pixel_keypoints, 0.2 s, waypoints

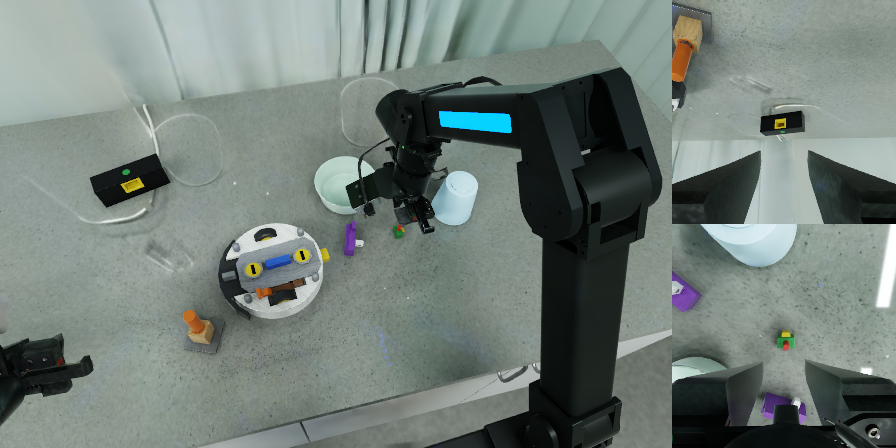R 117 -21 761, -2 51 86, 25 83 -49, 37. L -340 140 496, -13 -23 96, -98 14 -10, 36. Camera 713, 1 -52 -85

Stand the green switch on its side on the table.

R574436532559477525569512530 L141782500180687500235674500
